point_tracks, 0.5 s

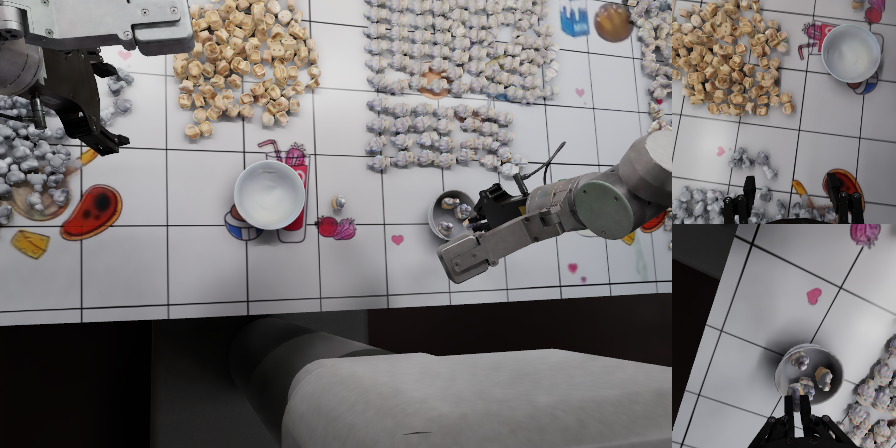R 200 -2 726, -30 11 95, -44 -90 -4, 7. L -237 -124 543, 13 3 99, 20 98 -5, 69. Camera 707, 30 -11 -95
0: (537.3, 211.2, 0.612)
1: (484.1, 231.2, 0.726)
2: (475.8, 214.0, 0.725)
10: (25.7, 67.0, 0.424)
11: (116.1, 146.1, 0.541)
12: (100.9, 63.4, 0.545)

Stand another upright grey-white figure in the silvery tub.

0: (519.6, 214.7, 0.646)
1: (470.9, 232.4, 0.760)
2: (464.4, 218.9, 0.759)
10: (25.7, 67.2, 0.424)
11: (116.1, 146.4, 0.541)
12: (100.6, 63.1, 0.545)
